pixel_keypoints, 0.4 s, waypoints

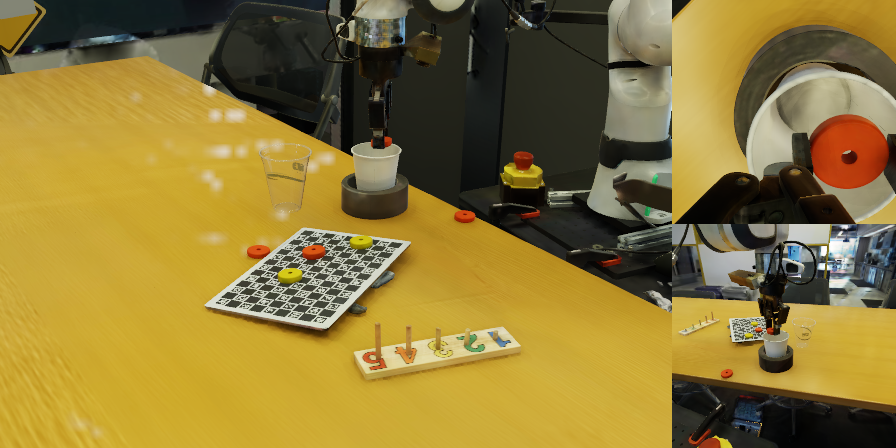R 79 -151 1548, 2 92 40, -15 40 -90, 37. Camera 614, 0 -92 -40

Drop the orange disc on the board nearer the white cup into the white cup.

R541274504541371493539376515
